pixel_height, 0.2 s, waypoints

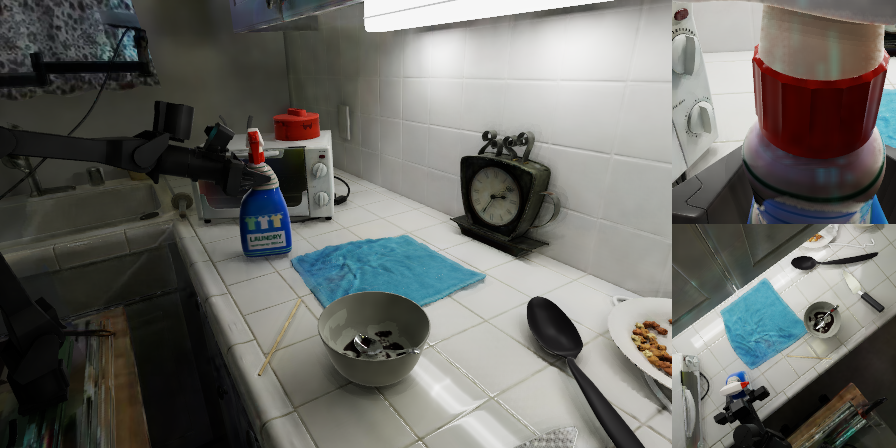R -164 213 789, 87 32 37, 39 0 -92, 40. Camera 388, -2 38 92, 100 5 0

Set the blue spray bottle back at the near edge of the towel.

R260167194503500497460
